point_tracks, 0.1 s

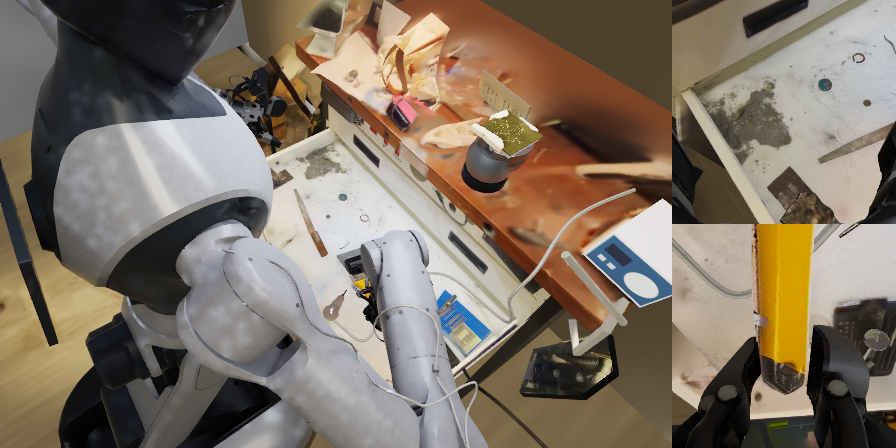R 106 209 895, 2 62 78, 93 -29 21, 32. L -131 -251 1073, 94 22 27, -3 82 -57, 120. Camera 933, 0 -57 -82
0: (389.7, 293.5, 0.801)
1: (374.2, 325.1, 0.889)
2: (396.1, 316.8, 0.900)
10: (238.9, 113.2, 1.041)
11: (282.4, 146.2, 1.033)
12: (288.0, 108.9, 1.113)

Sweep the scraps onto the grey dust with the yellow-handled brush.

0: (389.7, 293.9, 0.803)
1: (381.1, 322.8, 0.895)
2: (389.5, 319.6, 0.899)
10: (238.9, 113.2, 1.041)
11: (282.4, 146.3, 1.033)
12: (288.0, 108.8, 1.113)
